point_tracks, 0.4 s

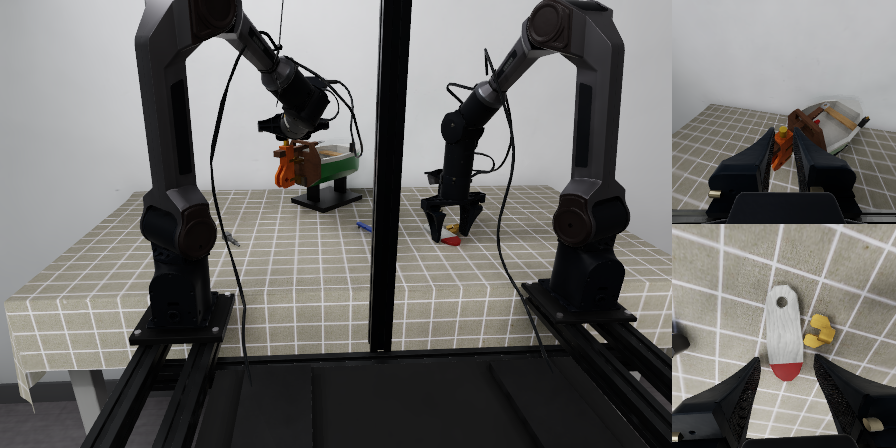R 241 17 912, 0 93 37, 93 -13 34, 64. L -105 -204 950, -26 -1 97, 96 -9 26, 22. Camera 375, 0 -93 -37
0: (456.0, 177.3, 0.867)
1: (432.9, 235.0, 0.897)
2: (466.3, 229.4, 0.926)
10: (298.1, 119.4, 0.834)
11: (297.8, 131.3, 0.955)
12: (279.1, 132.0, 0.944)

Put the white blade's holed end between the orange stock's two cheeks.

0: (455.3, 181.0, 0.868)
1: (432.3, 238.4, 0.900)
2: (465.4, 232.4, 0.929)
